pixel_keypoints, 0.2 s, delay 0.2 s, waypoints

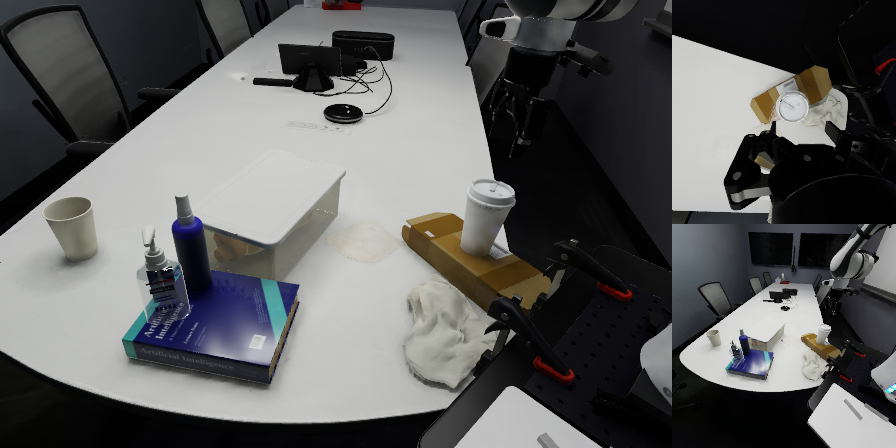R 297 -134 799, -9 85 52, 9 53 -84, 87. Camera 610, 5 -82 -57

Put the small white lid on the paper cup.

R690280497656367500681404494
